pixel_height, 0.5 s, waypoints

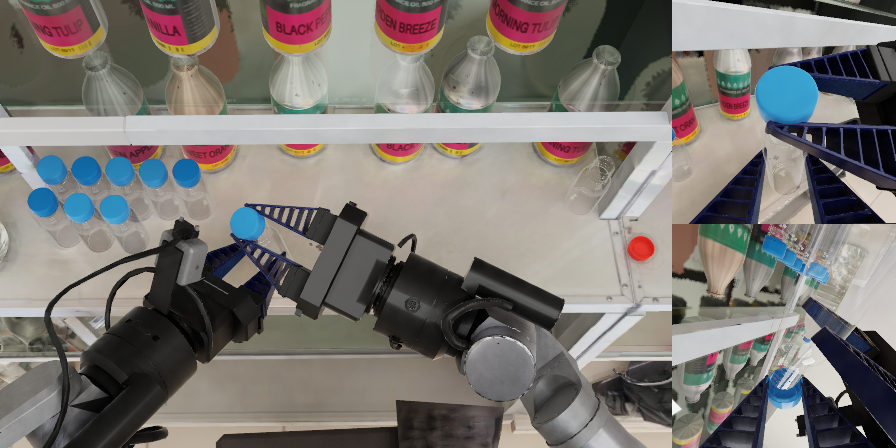R -90 791 324, -88 0 47, -43 38 -82, 32. L -77 855 318, 58 31 75, 82 -21 -54, 38. Camera 1013, 0 93 38, 100 0 0

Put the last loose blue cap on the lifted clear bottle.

R253221213491499505468 L266251157500500500462
